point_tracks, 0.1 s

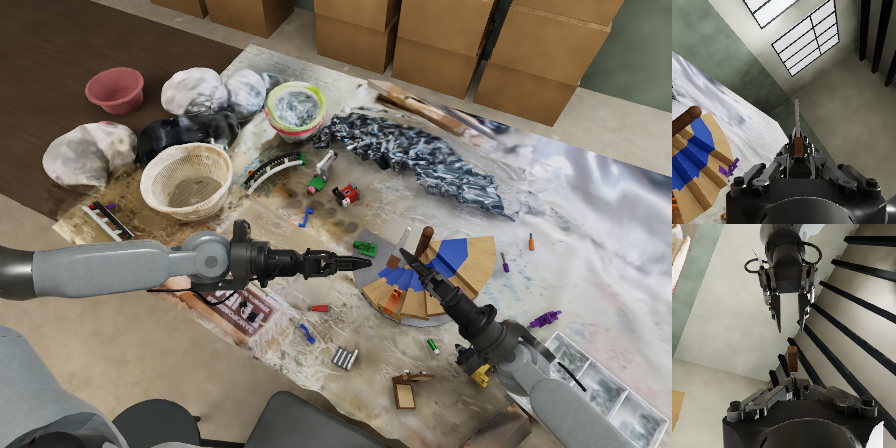R 121 50 716, -71 -70 -2, 0 2 -100, 4. L 52 70 716, 100 0 1, 1 7 -100, 26. Camera 949, 0 -53 -85
0: (450.6, 298.6, 0.718)
1: (402.1, 251.3, 0.728)
2: (404.4, 252.5, 0.704)
10: (298.0, 263.1, 0.714)
11: (366.1, 265.2, 0.693)
12: (364.0, 261.0, 0.739)

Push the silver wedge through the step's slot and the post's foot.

0: (450.2, 298.4, 0.717)
1: (401.8, 251.1, 0.724)
2: (403.7, 252.2, 0.704)
10: (298.9, 264.6, 0.714)
11: (367.1, 265.7, 0.690)
12: (365.1, 262.6, 0.737)
